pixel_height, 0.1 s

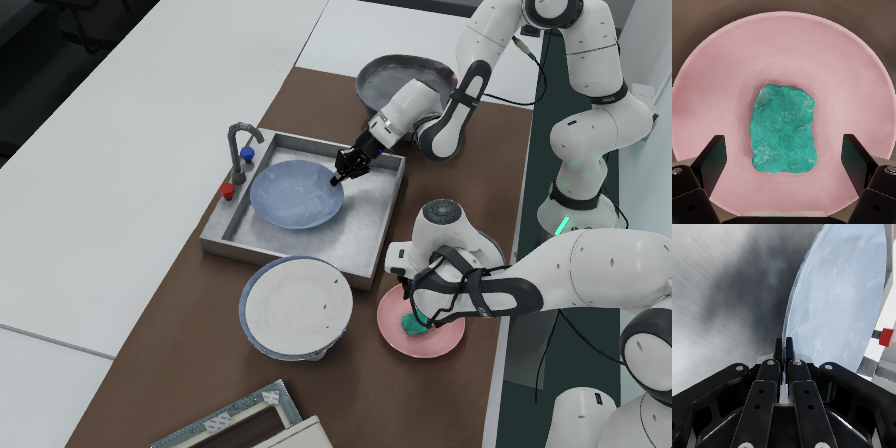R -2 1129 1068, -67 65 -35, -58 -76 -30, 5. L 184 1127 669, -1 100 0, -52 -1 86, 82. Camera 1192, 0 77 63, 100 0 0

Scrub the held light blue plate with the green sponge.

R335182063500500500495 L424310063499501499501
